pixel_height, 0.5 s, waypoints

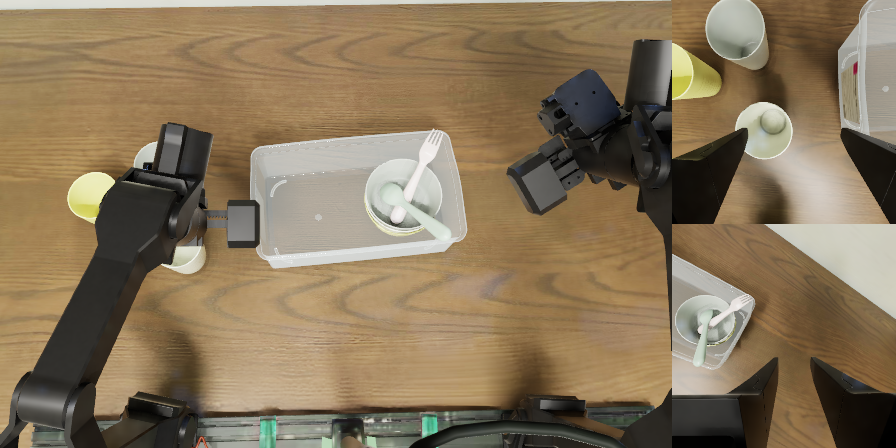R 284 610 312, -5 85 53, 83 -26 49, 29. L -188 750 248, -7 96 27, 100 6 3, 86. Camera 888, 1 95 32, 100 -1 0

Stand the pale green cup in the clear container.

R564143278500500500501 L197240123493500504500
